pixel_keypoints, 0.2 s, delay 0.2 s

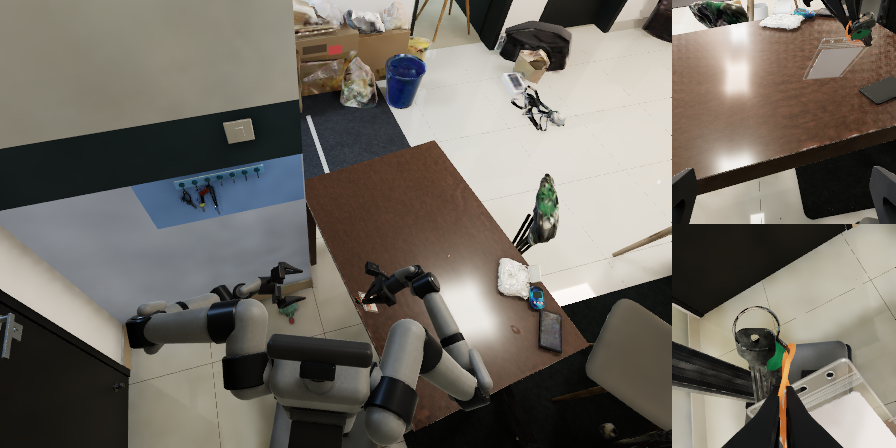R 95 245 1270, -78 54 31, 0 -49 87, 3. L -114 197 1289, 94 3 33, 14 86 -48, 89. Camera 1406, 2 -56 -83

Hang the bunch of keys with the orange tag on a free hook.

R537560506502583492502579486 L438604542477613511470568514
